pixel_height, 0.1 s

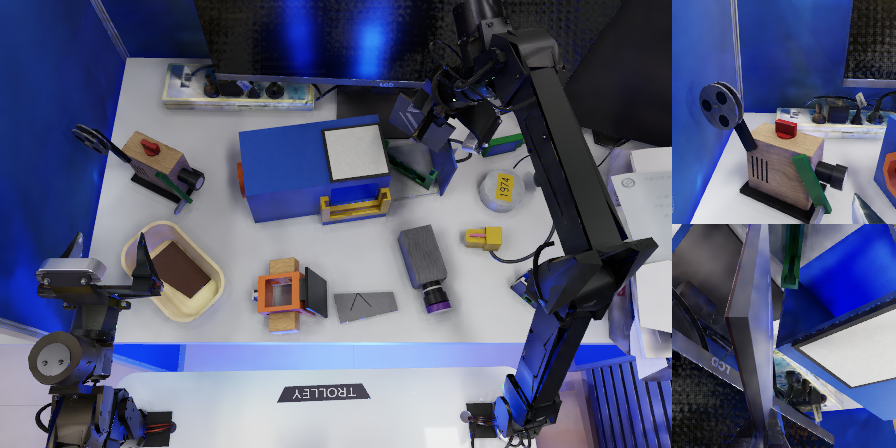R 145 644 458, -33 88 35, -54 12 -83, 5. L -313 684 240, 0 1 100, 100 0 0, 88. Camera 856, 2 93 37, 100 -3 0

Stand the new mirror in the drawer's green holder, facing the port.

R416112198493502502495 L110241172
